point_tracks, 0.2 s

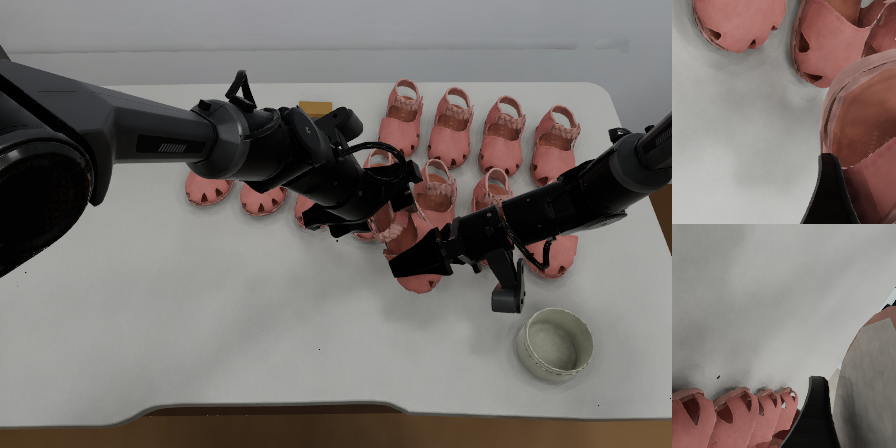R 90 49 657, -85 36 39, -40 7 -92, 64. L 63 -15 649, 52 23 82, 83 -38 -42, 55. Camera 712, 0 -52 -86
0: (502.2, 228.8, 0.610)
1: (417.3, 258.8, 0.696)
2: (399.0, 268.3, 0.619)
10: (336.5, 183.4, 0.550)
11: (414.3, 199.8, 0.633)
12: (361.1, 223.6, 0.665)

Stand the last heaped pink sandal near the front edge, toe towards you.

0: (503.3, 228.8, 0.610)
1: (418.1, 258.4, 0.696)
2: (400.0, 268.0, 0.618)
10: (336.5, 183.4, 0.550)
11: (399.5, 206.4, 0.642)
12: (374.9, 217.4, 0.656)
